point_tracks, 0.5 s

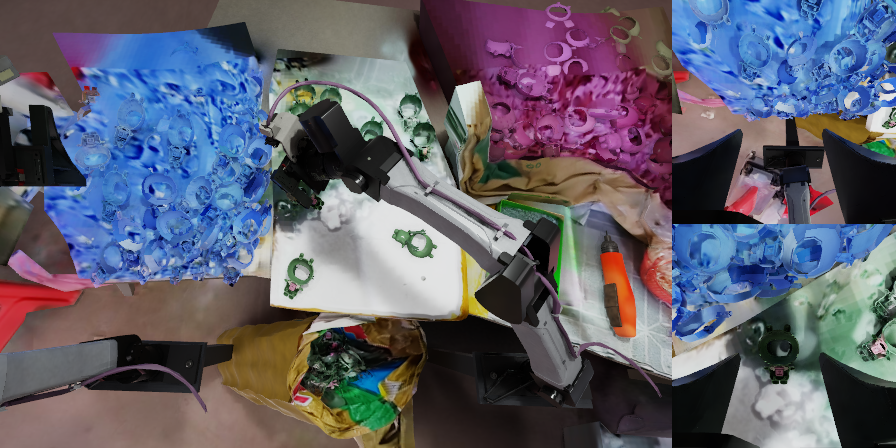R -80 -98 645, -69 -7 72, 41 -85 32, 86. L -430 -70 445, 1 -11 99, 100 1 -1, 87. Camera 705, 0 -34 -94
0: (337.5, 176.1, 0.559)
1: (287.5, 199.1, 0.628)
2: (309.8, 159.6, 0.662)
10: (-58.8, 172.1, 0.325)
11: (83.3, 177.1, 0.444)
12: (11.8, 176.6, 0.445)

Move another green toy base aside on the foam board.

0: (333.2, 179.3, 0.565)
1: (284.3, 201.7, 0.635)
2: (307.4, 162.5, 0.670)
10: (-58.9, 172.0, 0.325)
11: (83.2, 176.9, 0.444)
12: (11.7, 176.5, 0.445)
